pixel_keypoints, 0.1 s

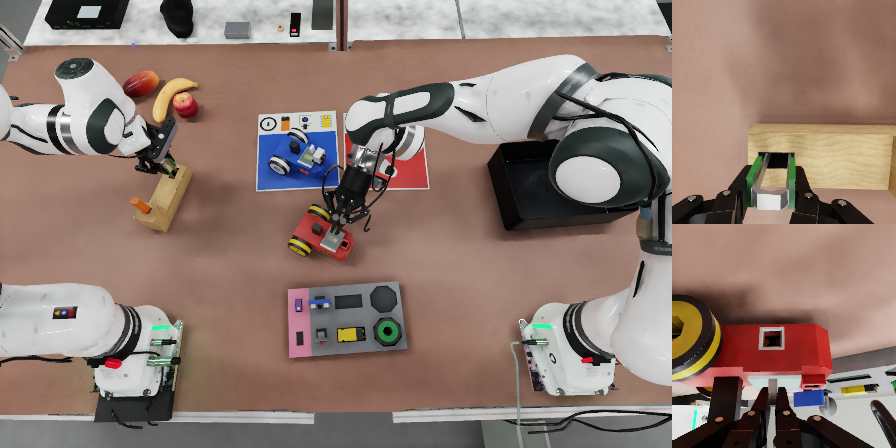R 1 13 910, -37 88 29, 88 43 -18, 9. L -483 -168 977, 2 35 94, -25 91 -33, 37. Camera 936, -2 -36 -93

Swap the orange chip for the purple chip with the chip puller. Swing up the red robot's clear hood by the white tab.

R515446467497504489503509491 L309376500328423501336402499
